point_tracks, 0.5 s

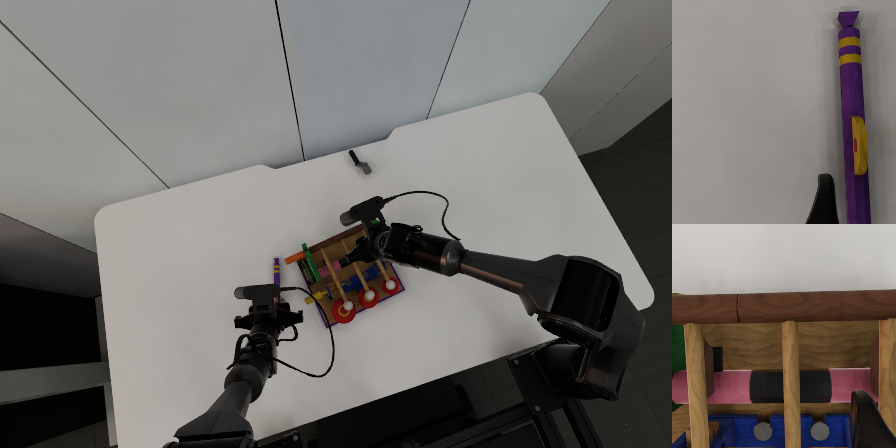R 79 45 819, -12 5 99, 90 -41 13, 31. L -146 188 845, -4 -22 98, 100 -8 2, 37. Camera 916, 0 -31 -95
0: (384.8, 244.2, 0.700)
1: (361.1, 248.3, 0.816)
2: (381.0, 239.1, 0.822)
10: (265.8, 330.4, 0.728)
11: (285.8, 303.4, 0.845)
12: (261.6, 305.5, 0.844)

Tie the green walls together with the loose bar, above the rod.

0: (384.8, 244.2, 0.700)
1: (361.0, 248.4, 0.816)
2: (381.1, 239.0, 0.822)
10: (266.7, 329.8, 0.731)
11: (286.9, 303.2, 0.848)
12: (262.6, 305.0, 0.847)
